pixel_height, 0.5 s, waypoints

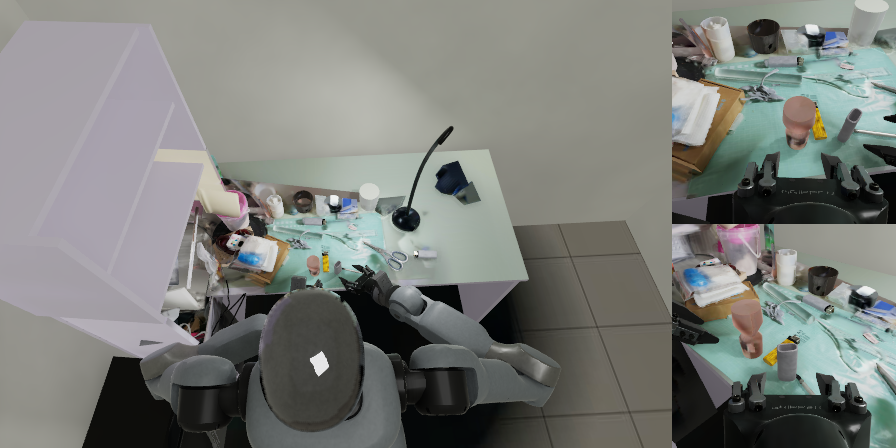R 12 1275 548, -56 57 60, 73 0 69, 61. L -110 1246 510, 9 74 67, 99 -1 -12, 50. Camera 1335, -2 86 50, 100 2 0

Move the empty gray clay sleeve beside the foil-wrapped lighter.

R343270048500500500484 L310280088500500500499
